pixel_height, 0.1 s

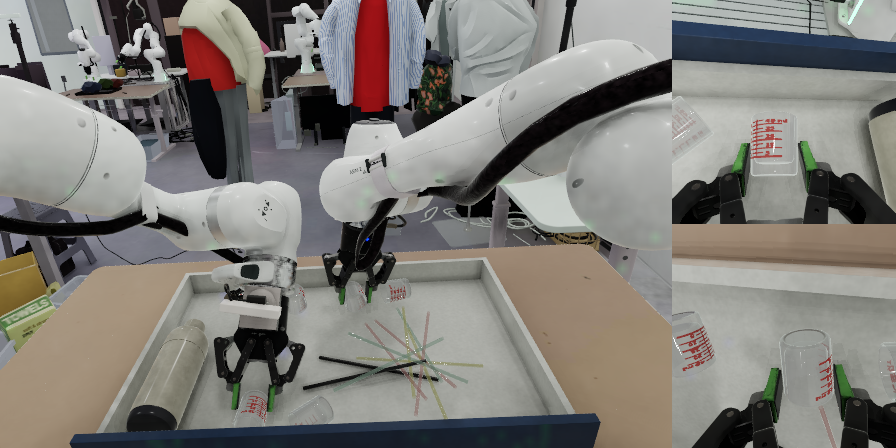R 4 519 718, -14 99 -2, 98 14 16, 44. L -156 523 469, -12 69 -72, -99 -13 3, 42. Camera 556, -3 45 89, 100 7 0

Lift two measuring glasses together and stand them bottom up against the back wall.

R356297036500500500460 L254405032500500500460
